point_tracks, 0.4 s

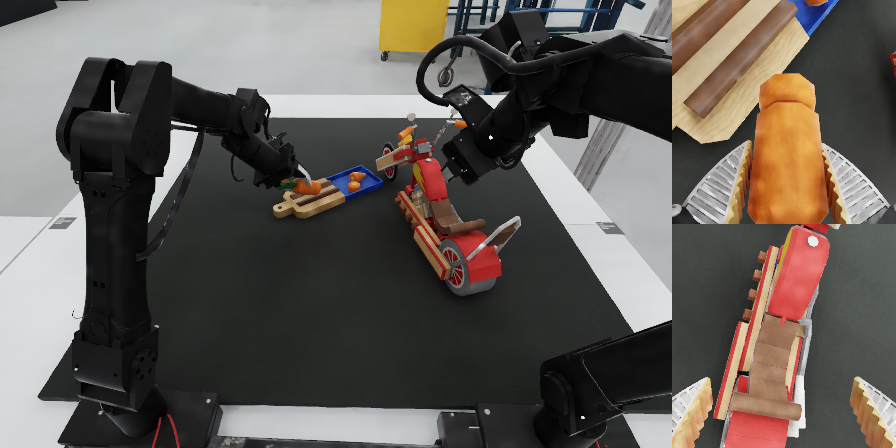R 211 -97 578, -5 20 98, 84 -51 15, 68. L -81 -89 811, 61 41 68, 79 -32 -52, 34. Camera 566, -1 -75 -66
0: (506.7, 128.7, 0.461)
1: (446.0, 177.1, 0.571)
2: (489.6, 150.0, 0.585)
10: (259.3, 155.4, 0.730)
11: (308.7, 179.8, 0.797)
12: (290.9, 188.8, 0.825)

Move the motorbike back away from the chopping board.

0: (561.3, 100.8, 0.434)
1: (478.9, 157.2, 0.537)
2: (529.8, 148.0, 0.555)
10: (271.2, 158.7, 0.781)
11: (315.9, 171.4, 0.857)
12: (310.8, 170.1, 0.871)
